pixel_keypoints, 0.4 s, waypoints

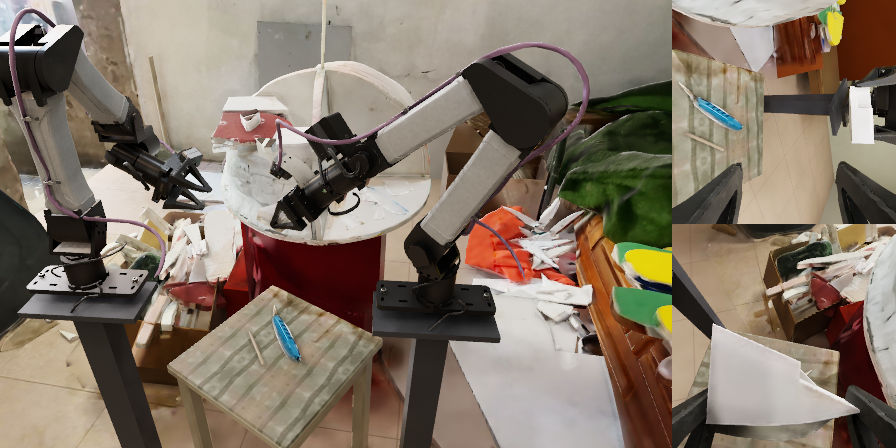R -97 -19 920, -70 40 60, 40 -48 78, 70. L -283 -57 996, 87 47 15, 44 -59 -68, 53. Camera 1158, 0 -85 -52

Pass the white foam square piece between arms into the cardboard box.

R470447490420491505433474471 L321413455376434426368480428
